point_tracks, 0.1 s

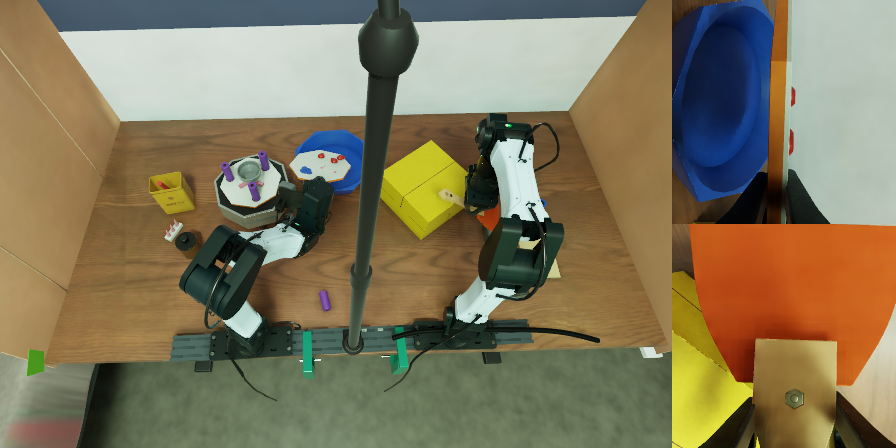R 337 -47 932, 3 46 89, -20 87 -45, 32. L -46 -114 1012, 5 -64 77, 5 -77 -64, 8. Camera 992, 0 -47 -88
0: (489.1, 177.2, 0.826)
1: (473.4, 196.1, 0.944)
2: (472.6, 214.1, 0.921)
10: (314.5, 208.5, 0.919)
11: (318.8, 176.9, 1.003)
12: (318.6, 185.6, 1.021)

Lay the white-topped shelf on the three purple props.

0: (489.1, 177.3, 0.826)
1: (473.2, 201.6, 0.937)
2: (472.9, 208.5, 0.928)
10: (314.6, 198.2, 0.908)
11: (319.7, 172.5, 1.002)
12: (319.7, 179.2, 1.013)
